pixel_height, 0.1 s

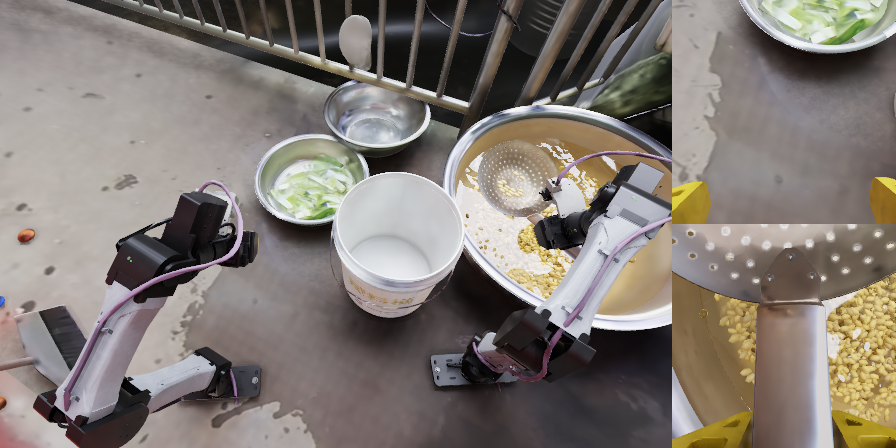R 433 677 384, -3 91 42, 97 -8 24, 30. L -228 638 355, 8 78 62, 99 0 -13, 71. Camera 896, -2 85 52, 100 3 0

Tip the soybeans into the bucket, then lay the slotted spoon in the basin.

R541220239506496496470 L231239259500500500501
